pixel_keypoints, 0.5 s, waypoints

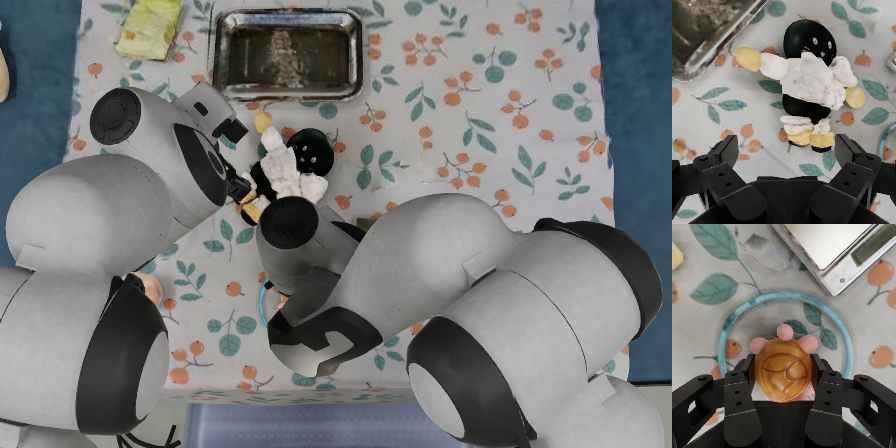R -54 107 1288, 0 33 94, 68 69 -25, 46. L -167 -88 1261, 26 11 96, 66 70 -25, 85. Camera 1278, 0 -34 -94

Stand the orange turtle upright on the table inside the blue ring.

R460567503458591498469609506 L357391500412449500369378500
